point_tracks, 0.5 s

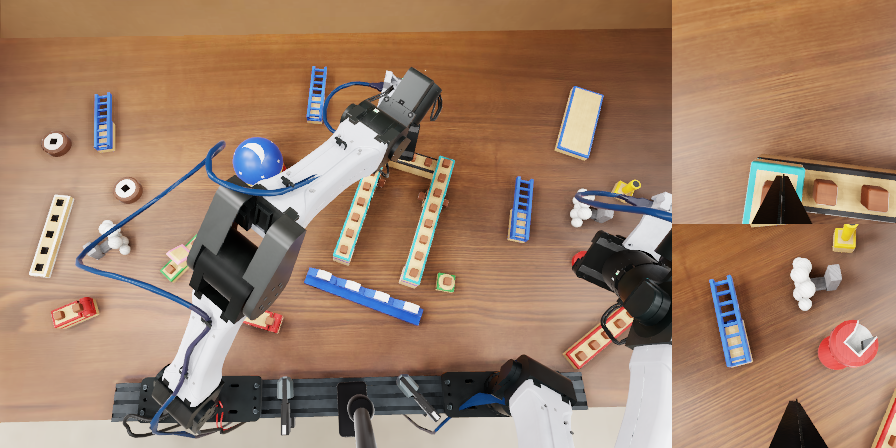R 388 39 606, 26 -23 94, 89 43 -14, 0. L 95 -165 784, 12 -23 97, 98 20 -7, 0. Camera 780, 0 -30 -95
0: (638.5, 280.6, 0.493)
1: (597.1, 247.6, 0.607)
2: (610.7, 253.7, 0.604)
10: (386.3, 137.6, 0.668)
11: (391.8, 136.9, 0.784)
12: (381.2, 134.9, 0.785)

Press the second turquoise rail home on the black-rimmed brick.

0: (638.4, 280.7, 0.493)
1: (596.9, 247.8, 0.607)
2: (610.5, 253.8, 0.604)
10: (381.4, 149.7, 0.697)
11: (385.7, 151.3, 0.815)
12: (375.7, 149.2, 0.816)
